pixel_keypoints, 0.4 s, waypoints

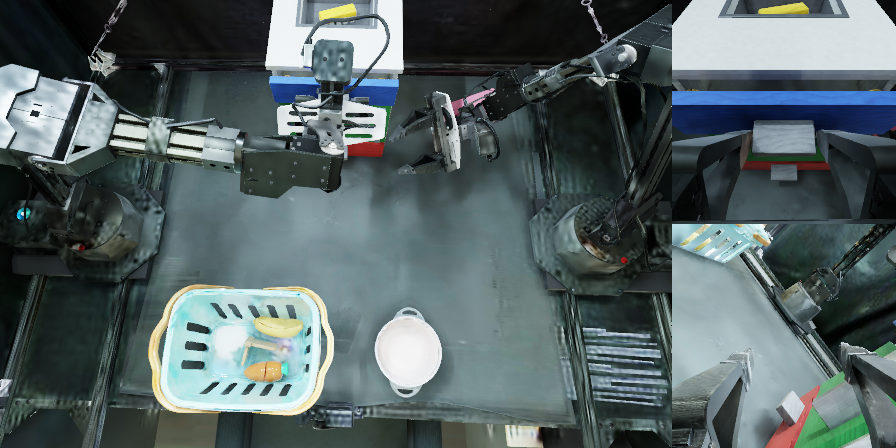R 114 -127 733, -87 46 -19, -30 -79 -53, 60. L -4 -194 641, 4 -61 79, 100 4 -2, 50. Camera 777, -1 -34 -94

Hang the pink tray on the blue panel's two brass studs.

R616360498568429497559366495 L495357505507311505490310504
